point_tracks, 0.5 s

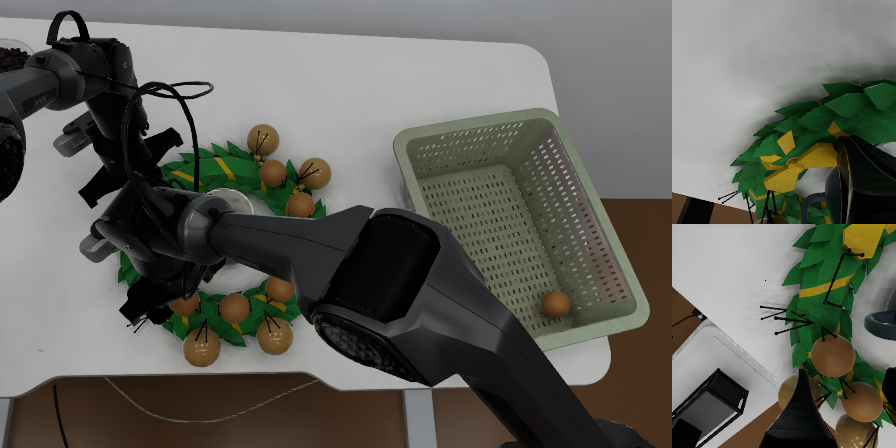R -188 82 773, -12 41 90, 65 -66 38, 58. L -255 -35 872, 11 56 82, 72 -61 32, 0. Camera 850, 12 -41 -90
0: (170.3, 255.5, 0.664)
1: (158.0, 314.3, 0.758)
2: (205.6, 269.4, 0.788)
10: (116.7, 140.6, 0.773)
11: (157.0, 194.6, 0.875)
12: (145.1, 203.2, 0.869)

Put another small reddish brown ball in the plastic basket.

0: (175.5, 268.9, 0.707)
1: (162.1, 322.2, 0.800)
2: (206.9, 279.7, 0.831)
10: (115.3, 154.3, 0.788)
11: (153.8, 207.7, 0.888)
12: (141.8, 216.2, 0.881)
